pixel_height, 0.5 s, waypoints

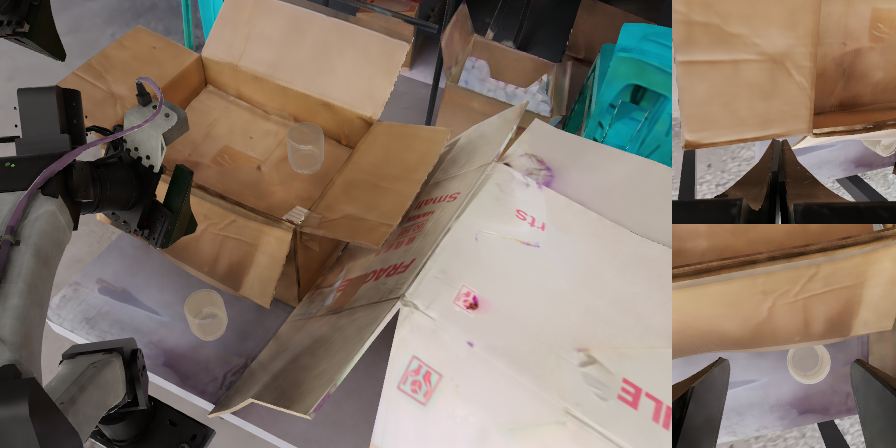R -210 603 503, 48 63 61, 78 1 -63, 75. L -407 544 757, 49 79 37, 84 -31 -45, 0. Camera 870, 1 78 62, 100 -1 0

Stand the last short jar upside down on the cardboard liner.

R173291140510542484499 L058050326500500500500
